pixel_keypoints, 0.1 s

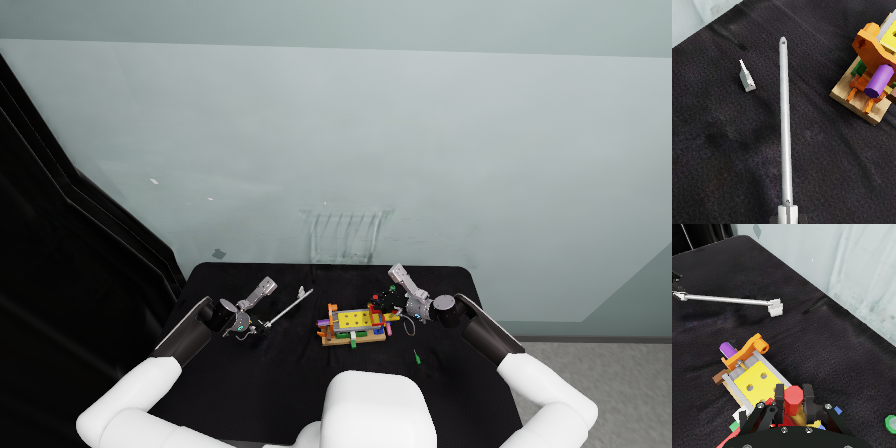R 134 249 1113, -70 0 71, 60 -53 59, 16. L -248 355 1157, 32 37 87, 71 52 -48, 18. Camera 1197, 3 -70 -71

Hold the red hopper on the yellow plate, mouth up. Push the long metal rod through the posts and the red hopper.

R561615510530610514533603505 L408642504430652505427646498
